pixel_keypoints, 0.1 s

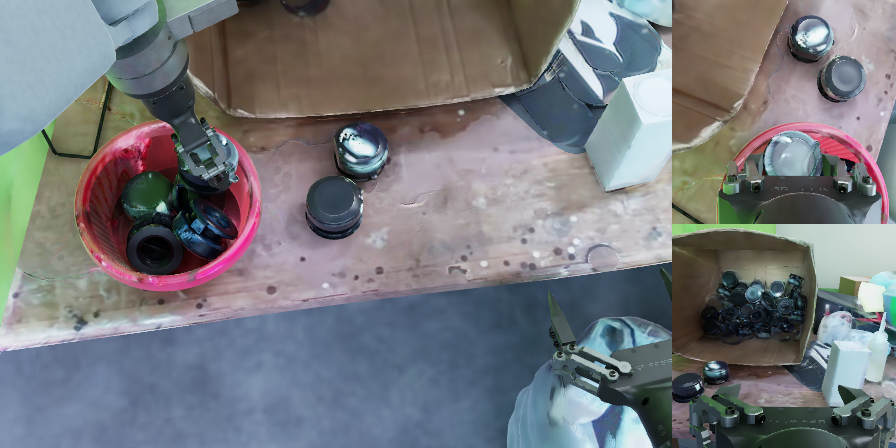R 241 51 878, -21 -73 65, 98 -20 10, 103. L -131 -64 1014, 18 41 89, 46 77 -45, 61. Camera 967, 0 -43 -90

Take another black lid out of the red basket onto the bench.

L336313491386440495361370489
